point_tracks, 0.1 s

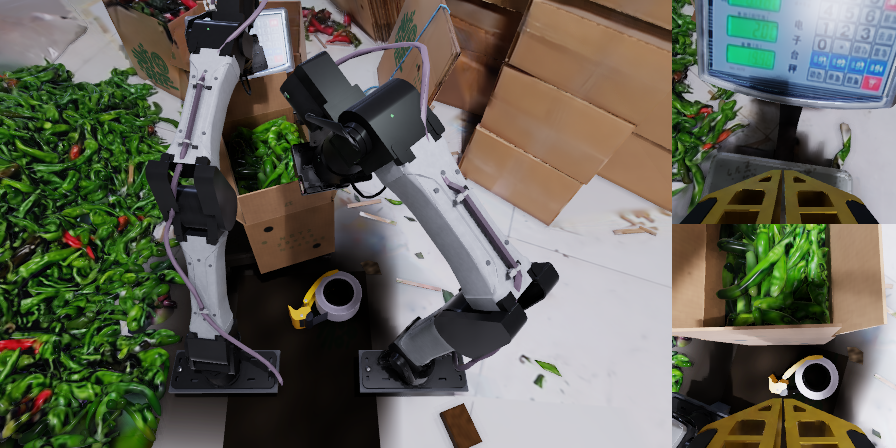R -28 -75 621, -28 8 96, 94 -20 29, 0. L -203 -335 839, -20 -26 95, 95 -30 12, 0. Camera 934, 0 -54 -84
0: (340.3, 156.2, 0.506)
1: (311.9, 176.4, 0.618)
2: (324.2, 174.2, 0.624)
10: (237.0, 54.9, 0.725)
11: (243.3, 61.9, 0.840)
12: (233.9, 64.3, 0.837)

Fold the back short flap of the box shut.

0: (340.4, 156.3, 0.506)
1: (311.9, 176.4, 0.618)
2: (324.3, 174.2, 0.624)
10: (234.8, 55.2, 0.734)
11: (242.1, 62.0, 0.849)
12: (232.9, 64.5, 0.847)
